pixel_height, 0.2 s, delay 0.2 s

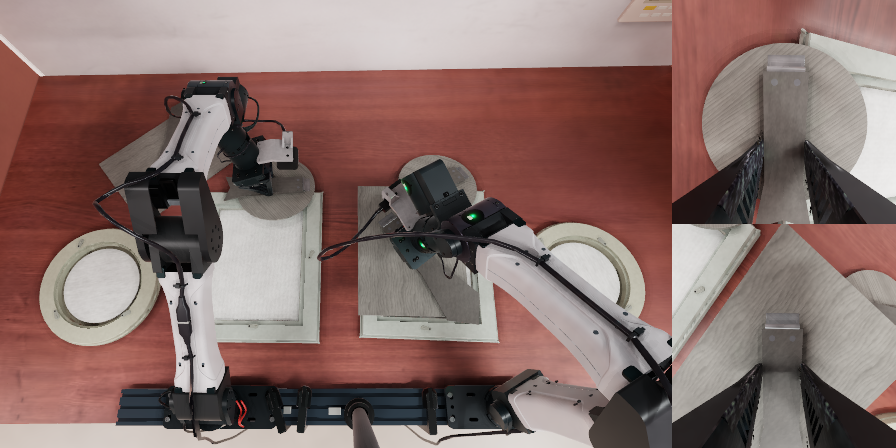R 119 687 222, -20 95 25, 79 1 61, 39. L -157 760 373, 30 94 -16, 7 -19 -98, 39. Camera 795, -1 94 34, 100 2 0

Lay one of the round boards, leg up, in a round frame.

R407239108500500500461 L266180055501500500461
